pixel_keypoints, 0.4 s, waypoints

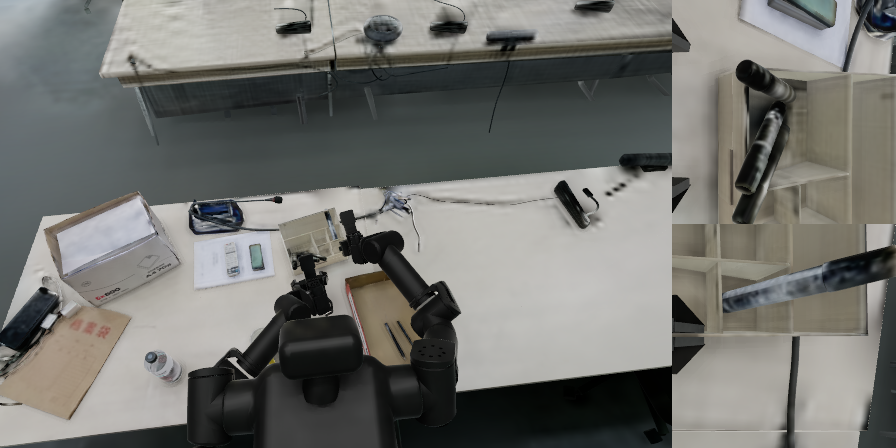R 40 76 1496, -17 -1 98, 95 -27 17, 3. L -100 195 1436, -22 -16 96, 94 -29 17, 87. Camera 1366, -1 -55 -84

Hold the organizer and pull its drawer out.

R518533500509531501512530499 L476593514485570514455585513
